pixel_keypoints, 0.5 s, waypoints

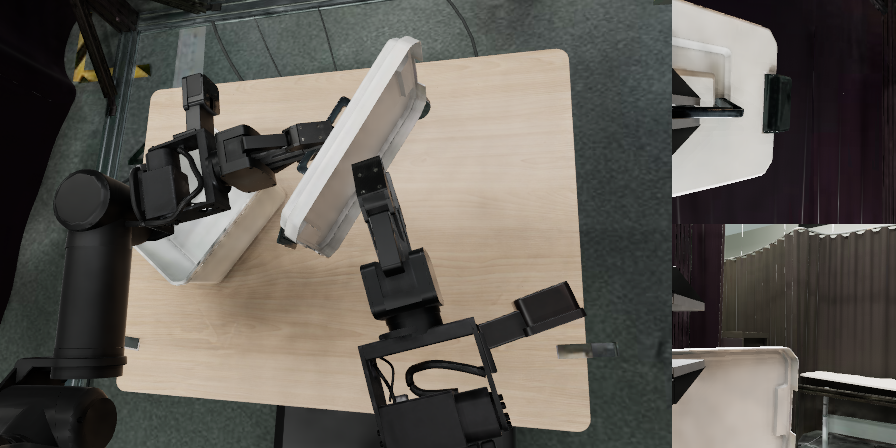R 35 -38 450, -24 -93 26, 27 20 94, 37. L -16 -101 578, 95 -25 -21, -26 -20 -95, 9. Camera 811, -26 -21 -94

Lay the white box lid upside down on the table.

R571628505528425513539449503 L395413497484366504489375489
